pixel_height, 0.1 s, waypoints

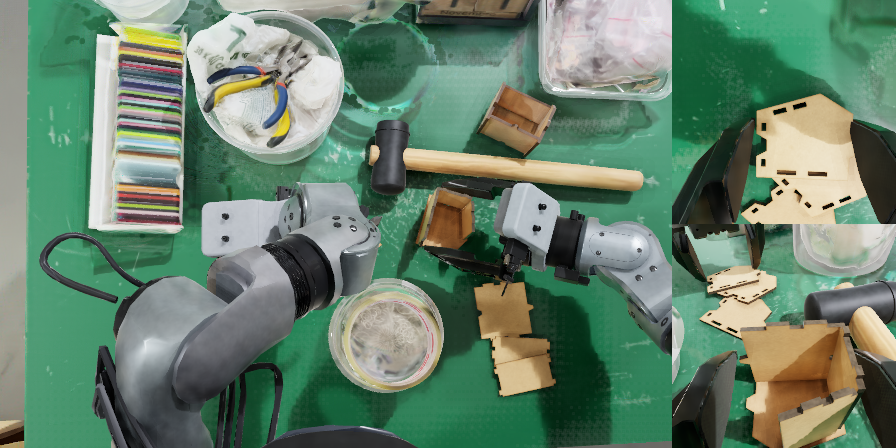R 109 701 123, -91 33 26, 30 6 95, 61. L -56 728 103, -27 96 3, -1 -3 100, 54. Camera 742, 0 99 16, 100 0 0

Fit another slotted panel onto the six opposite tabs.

R442217046502498502501 L282242014499501499485
